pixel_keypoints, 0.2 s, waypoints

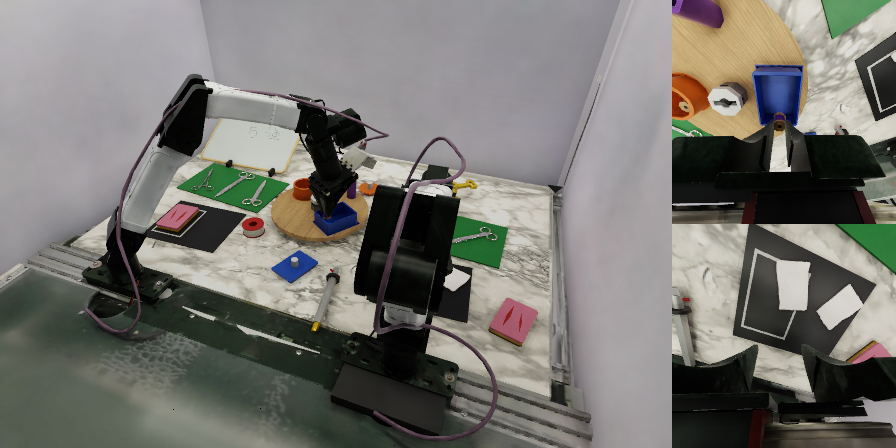R 159 110 881, -1 48 88, 100 -3 3, 72. L -19 -40 1047, 25 66 71, 55 50 -66, 19. Camera 673, 0 -80 -59

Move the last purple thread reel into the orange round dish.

R588544500553581500599579500 L470386472487448479482443468
